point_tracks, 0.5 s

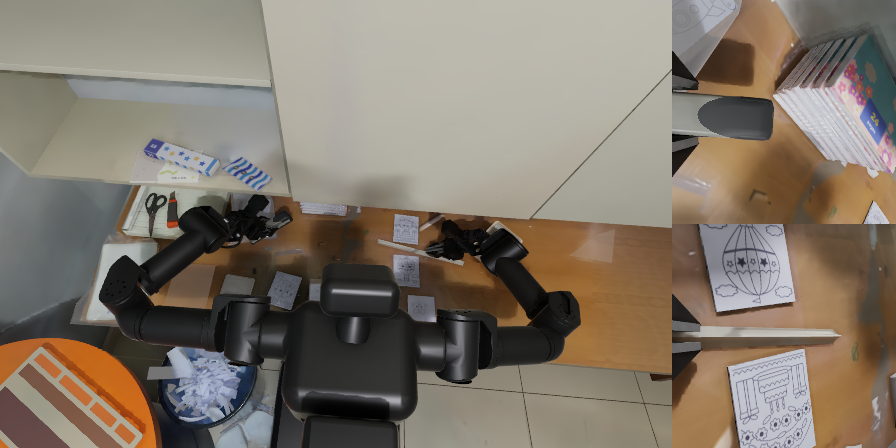R 350 100 1318, -63 22 74, 28 -83 49, 8. L -231 8 1261, 47 0 88, 64 68 -34, 35. Camera 1209, 2 -51 -86
0: (460.2, 245.5, 1.229)
1: (430.5, 254.6, 1.311)
2: (431.6, 248.0, 1.325)
10: (247.1, 226.2, 1.155)
11: (275.1, 231.6, 1.251)
12: (266.0, 220.8, 1.270)

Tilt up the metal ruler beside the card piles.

0: (461.3, 245.9, 1.229)
1: (431.8, 254.1, 1.313)
2: (432.6, 249.3, 1.323)
10: (247.0, 226.2, 1.155)
11: (272.2, 228.0, 1.258)
12: (268.9, 224.1, 1.264)
